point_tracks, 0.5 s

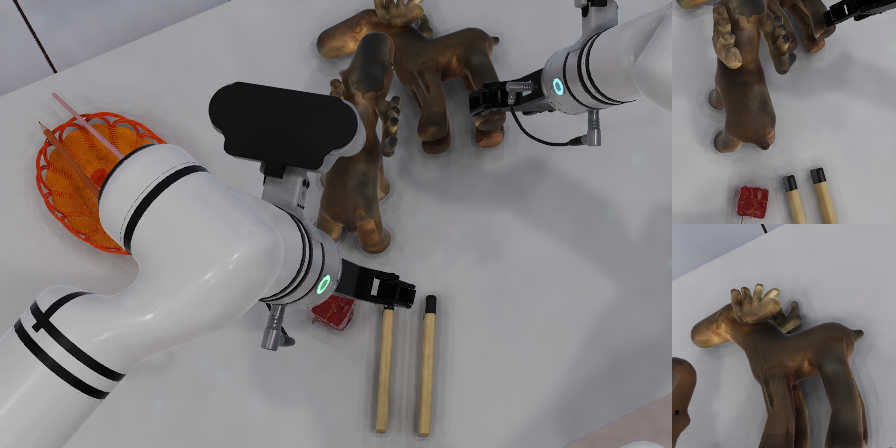R 164 -114 975, -23 4 97, 97 -5 23, 46. L 18 50 810, 28 16 95, 93 17 -31, 61. Camera 1002, 0 -32 -95
0: (561.0, 83.7, 0.858)
1: (473.5, 106.2, 0.967)
2: (537.6, 104.8, 0.982)
10: (312.6, 269.8, 0.697)
11: (406.7, 296.6, 0.798)
12: (311.4, 277.0, 0.823)

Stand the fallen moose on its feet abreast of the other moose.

0: (566.4, 73.9, 0.868)
1: (477.7, 92.2, 0.977)
2: (541.0, 91.1, 0.993)
10: (315.9, 266.5, 0.697)
11: (408.2, 295.2, 0.798)
12: (312.4, 274.1, 0.823)
